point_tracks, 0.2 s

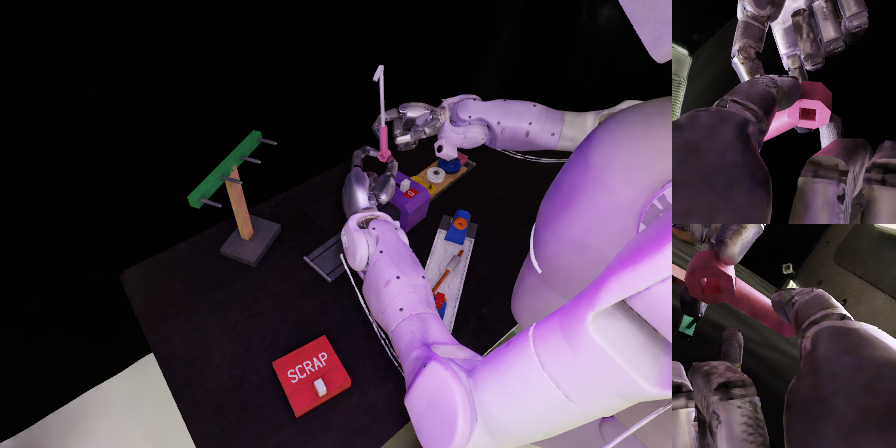R 113 -181 812, -59 66 -47, 79 34 -51, 32, tips -57 -74 197, -51 -110 196, -28 -77 100, -9 -79 93, 10 -87 83. L 101 -143 823, 58 -65 49, -80 -36 48, 24, tips -48 80 195, -48 113 196, -23 75 103, -3 77 97, 16 85 87. Camera 703, -1 -66 -75
0: (417.3, 109.3, 0.869)
1: (379.2, 135.9, 0.825)
2: (400.2, 141.3, 0.799)
3: (-0.057, -0.074, 0.197)
4: (-0.051, -0.110, 0.196)
5: (-0.028, -0.077, 0.100)
6: (-0.009, -0.079, 0.093)
7: (0.010, -0.087, 0.083)
10: (351.6, 191.2, 0.764)
11: (374.5, 154.6, 0.834)
12: (392.2, 160.2, 0.813)
13: (-0.048, 0.080, 0.195)
14: (-0.048, 0.113, 0.196)
15: (-0.023, 0.075, 0.103)
16: (-0.003, 0.077, 0.097)
17: (0.016, 0.085, 0.087)

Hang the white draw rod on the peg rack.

0: (418.4, 108.3, 0.871)
1: (380.0, 134.6, 0.828)
2: (401.9, 140.2, 0.801)
10: (351.7, 191.2, 0.764)
11: (379.3, 156.1, 0.828)
12: (387.3, 158.7, 0.818)
